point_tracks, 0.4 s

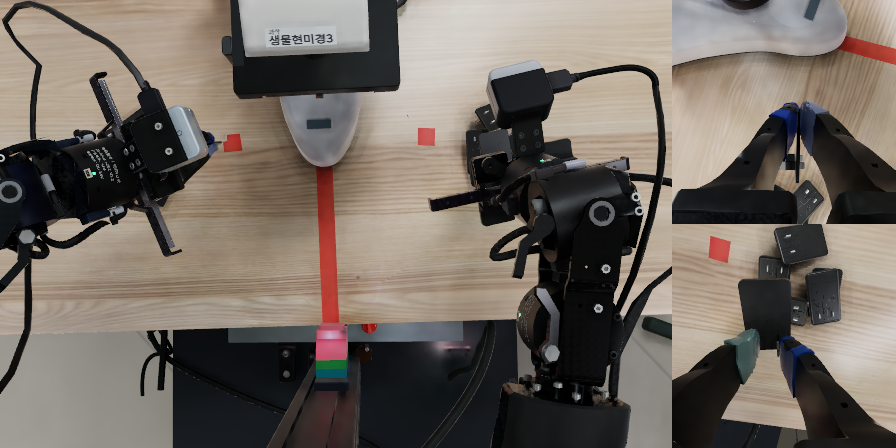R 162 -52 619, -1 -23 97, 98 -21 -4, 15. L -122 -76 612, 62 -30 73, 37 93 7, 2. Camera 714, -3 -5 -100
0: (542.7, 192.3, 0.503)
1: (485.4, 173.7, 0.620)
2: (520.6, 166.1, 0.619)
10: (97.1, 174.6, 0.524)
11: (213.1, 154.9, 0.612)
12: (204.4, 133.6, 0.611)

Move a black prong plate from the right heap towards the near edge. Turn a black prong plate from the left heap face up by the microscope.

0: (490.2, 229.5, 0.512)
1: (457.6, 218.4, 0.632)
2: (476.2, 196.3, 0.627)
10: (145.8, 228.1, 0.547)
11: (253.9, 207.5, 0.634)
12: (253.5, 188.3, 0.627)
